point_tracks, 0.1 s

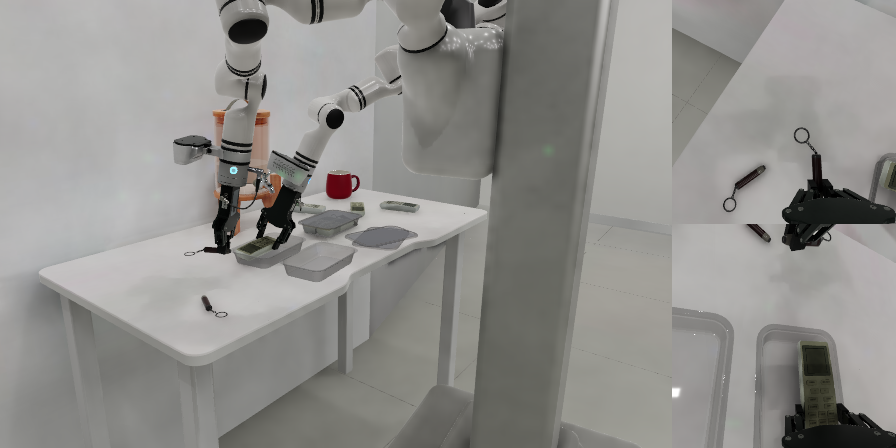R -162 36 1251, -43 88 21, -80 -48 35, 44. L -227 47 1046, -18 93 31, 17 -28 94, 11. Camera 425, 0 -96 -28
0: (289.4, 194.6, 1.226)
1: (278.9, 245.4, 1.240)
2: (258.9, 232.4, 1.262)
10: (230.3, 190.4, 1.009)
11: (226.4, 244.8, 1.060)
12: (220.5, 249.7, 1.031)

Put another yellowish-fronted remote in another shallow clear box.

0: (289.8, 197.1, 1.225)
1: (281.4, 249.1, 1.238)
2: (257.5, 233.7, 1.264)
10: (230.4, 190.4, 1.009)
11: (225.4, 245.6, 1.055)
12: (221.7, 248.8, 1.036)
